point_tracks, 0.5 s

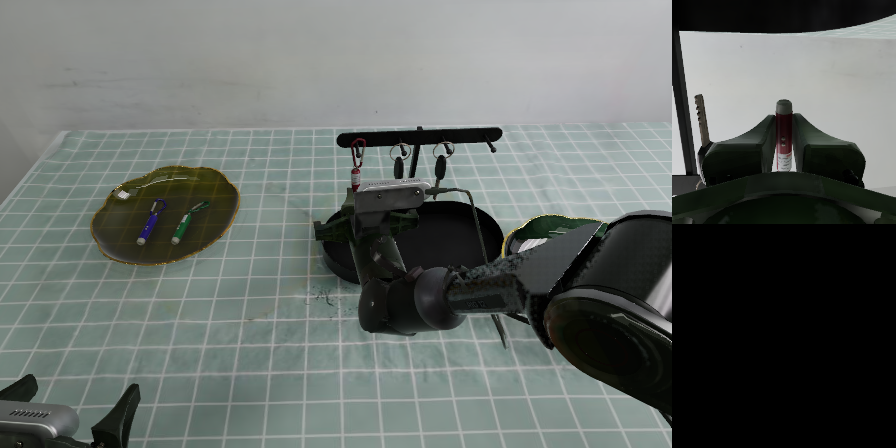R 32 -44 627, -14 -63 76, -99 13 -8, 13. L -252 167 405, 8 -41 91, -100 -8 5, 100. Camera 527, -1 -70 -71
0: (373.7, 248.2, 0.535)
1: (367.3, 193.8, 0.629)
2: (346.2, 196.3, 0.626)
10: (-29.0, 525.9, 0.296)
11: (20.3, 388.6, 0.408)
12: (138.3, 400.3, 0.402)

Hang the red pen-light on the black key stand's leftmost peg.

0: (372.7, 247.9, 0.540)
1: (370.5, 193.3, 0.634)
2: (340.9, 197.2, 0.630)
10: (-29.1, 525.9, 0.295)
11: (20.3, 388.5, 0.408)
12: (138.3, 400.3, 0.402)
